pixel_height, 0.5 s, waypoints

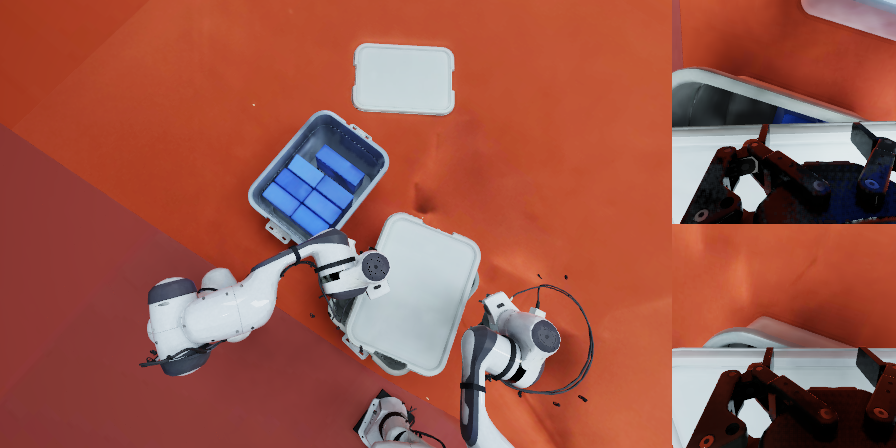R 480 1058 -137, 1 100 0, -37 1 -93, 88. L 93 1058 18, 0 100 1, 39 -1 92, 88. Camera 1394, 0 99 16, 100 0 0

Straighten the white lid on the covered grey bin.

R472314294500500500500 L360269294499499500499
